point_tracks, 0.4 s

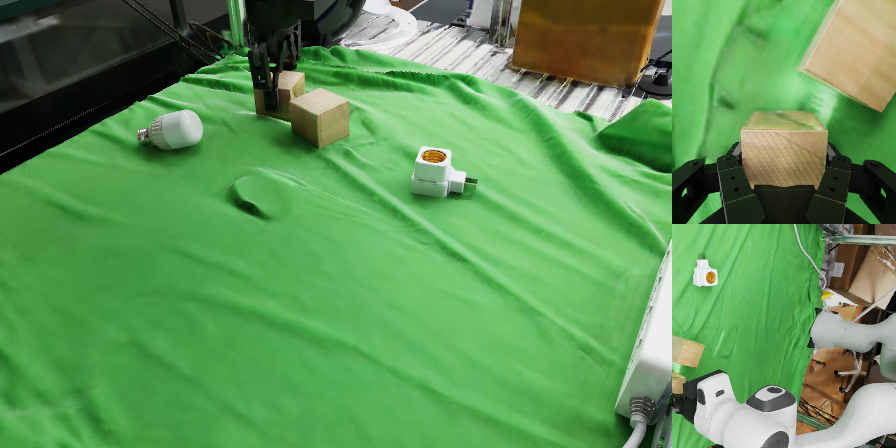R -84 -198 861, 2 78 62, -32 60 -74, 56. Camera 418, -3 -78 -62
0: (273.5, 12.8, 0.786)
1: (290.1, 82.7, 0.889)
2: (270.5, 104.2, 0.833)

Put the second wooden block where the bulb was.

0: (268.9, -18.2, 0.758)
1: (281.9, 62.9, 0.846)
2: (272.1, 72.5, 0.819)
